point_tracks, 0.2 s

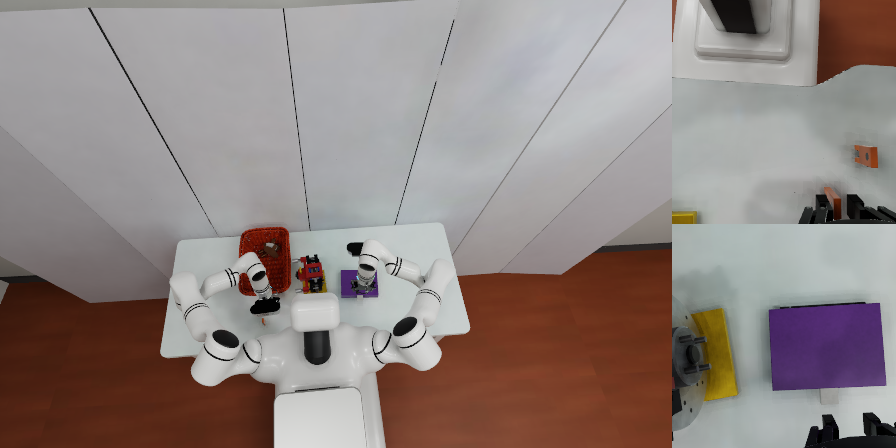R 98 249 1342, 0 47 88, 100 -1 1, 29. L -256 330 1401, 1 58 81, -99 12 -7, 21. Camera 1420, 0 -50 -87
0: (364.7, 279.8, 1.236)
1: (355.8, 290.4, 1.342)
2: (368.7, 290.2, 1.342)
10: (265.2, 295.3, 1.304)
11: (265.3, 309.0, 1.400)
12: (275.8, 307.6, 1.403)

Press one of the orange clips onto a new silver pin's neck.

0: (364.6, 279.7, 1.236)
1: (355.5, 290.4, 1.342)
2: (368.8, 290.1, 1.342)
10: (265.8, 296.7, 1.311)
11: (268.6, 309.8, 1.408)
12: (273.7, 309.1, 1.409)
